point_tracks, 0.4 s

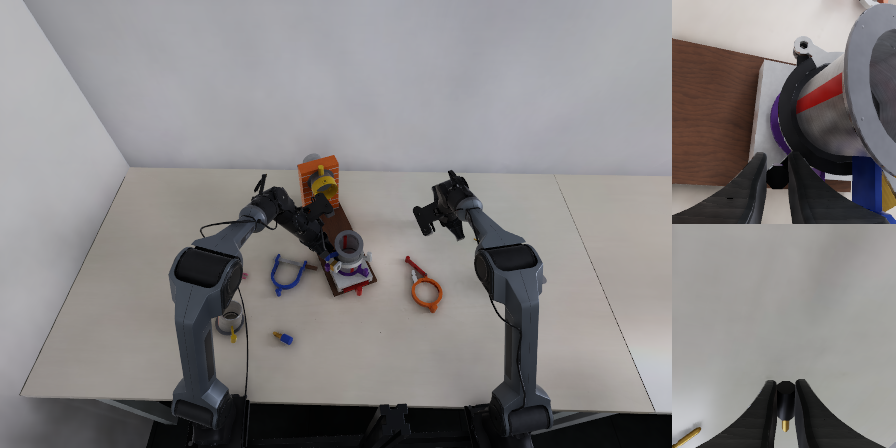R 315 -11 1084, 20 30 93, -32 -88 35, 10. L -23 56 975, 53 47 71, 42 58 -70, 12. Camera 929, 0 -57 -82
0: (449.0, 206.0, 0.972)
1: (447.8, 224.9, 1.078)
2: (443.4, 215.8, 1.089)
10: (299.5, 223.9, 0.890)
11: (329.8, 249.6, 0.964)
12: (324.8, 242.0, 0.986)

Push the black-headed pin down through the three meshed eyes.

0: (447.9, 200.9, 0.969)
1: (444.3, 208.8, 1.086)
2: (443.3, 202.0, 1.088)
10: (299.5, 224.0, 0.890)
11: (328.8, 248.3, 0.968)
12: (325.7, 243.5, 0.982)
